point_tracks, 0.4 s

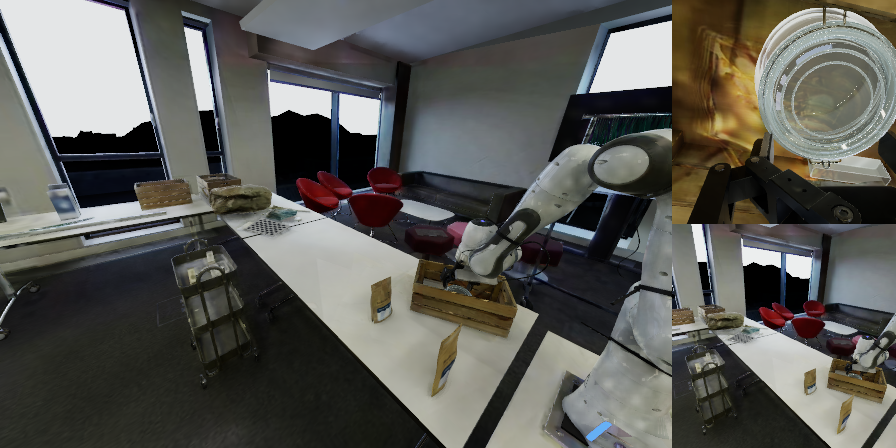R 513 277 976, 2 83 56, -98 -10 19, 87. Camera 703, 1 -93 -37
0: (464.2, 268.7, 0.910)
1: (469.8, 290.9, 0.966)
2: (442.7, 287.1, 0.986)

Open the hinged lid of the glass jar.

0: (464.3, 267.0, 0.907)
1: (470.3, 289.7, 0.961)
2: (443.0, 285.7, 0.984)
